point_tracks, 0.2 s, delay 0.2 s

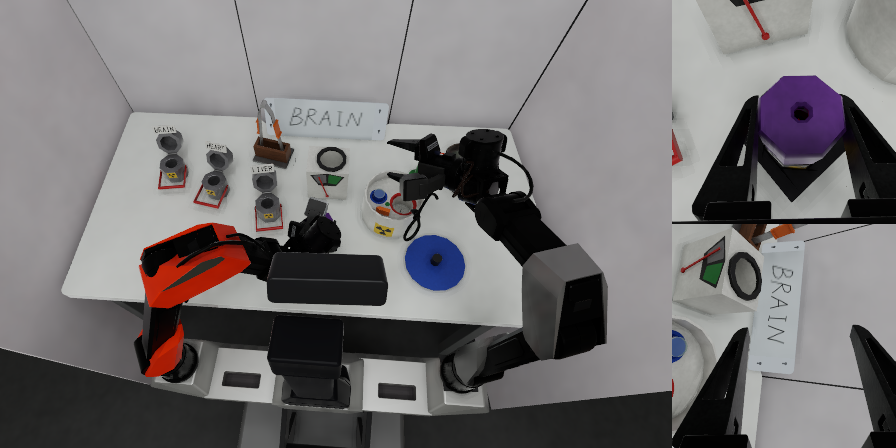R 123 -130 755, -76 -30 58, -7 -84 -54, 62. L -35 -2 913, 25 -48 84, 95 29 -12, 48. Camera 899, 2 -47 -88
0: (453.0, 172.7, 0.686)
1: (396.8, 177.8, 0.777)
2: (397.3, 139.8, 0.733)
10: (305.9, 249.7, 0.812)
11: (335.0, 227.5, 0.909)
12: (308.6, 219.3, 0.917)

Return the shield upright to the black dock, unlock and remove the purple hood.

0: (453.2, 172.9, 0.686)
1: (397.0, 178.0, 0.777)
2: (397.5, 139.8, 0.733)
10: (316.7, 253.0, 0.766)
11: (341.5, 228.5, 0.863)
12: (332.0, 224.5, 0.867)
